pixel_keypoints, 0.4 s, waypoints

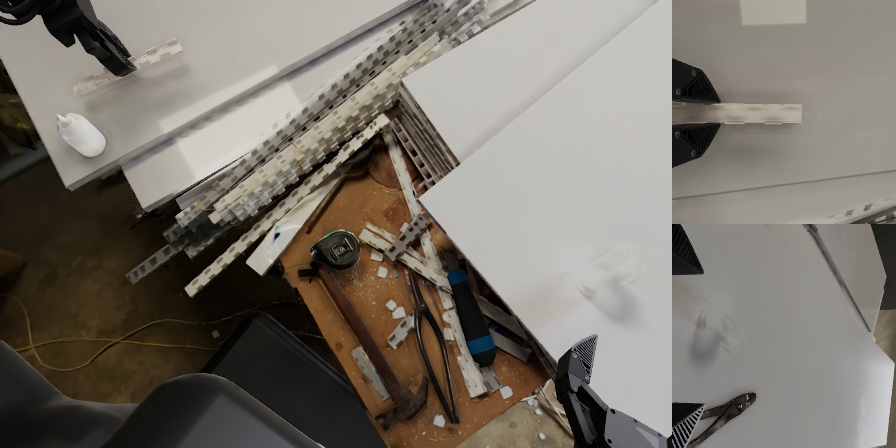R 335 148 613, 44 -54 72, 86 49 -16, 103. L -346 -263 895, 21 26 94, 42 85 -33, 19. Camera 943, 0 -23 -97

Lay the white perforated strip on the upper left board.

L232195524283268525279253518
